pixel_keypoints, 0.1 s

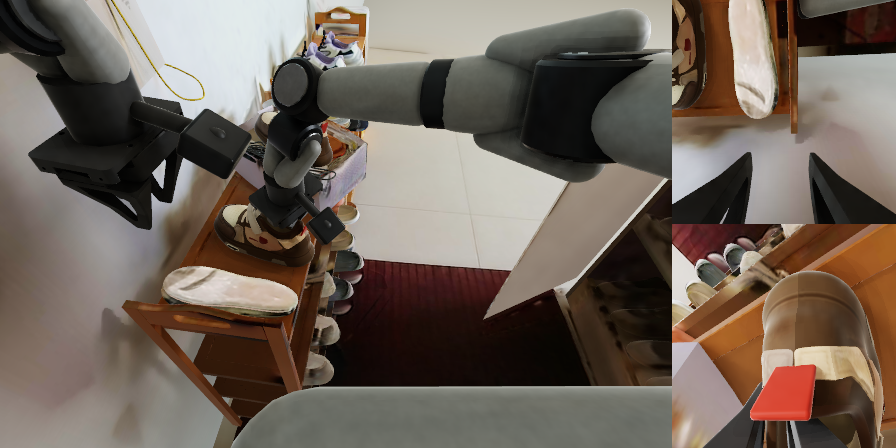R -79 -6 591, -3 50 87, -70 60 -37, 12. L -184 -18 332, -6 68 73, -19 71 -67, 36. Base. Camera 471, -2 -69 -72

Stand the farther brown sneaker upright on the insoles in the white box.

R448438509460493504451503511 L261304506298509498333448507
